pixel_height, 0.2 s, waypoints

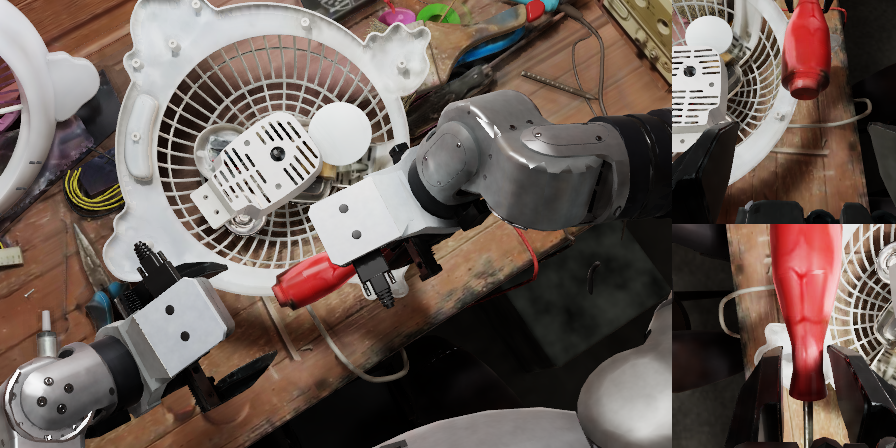R 32 634 130, -35 91 -21, -44 3 90, 24. L -74 619 75, 65 64 41, 50 5 -87, 71. Camera 782, 0 97 23, 100 0 0

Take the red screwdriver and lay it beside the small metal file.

R413228150501506503482 L221321153503480499501
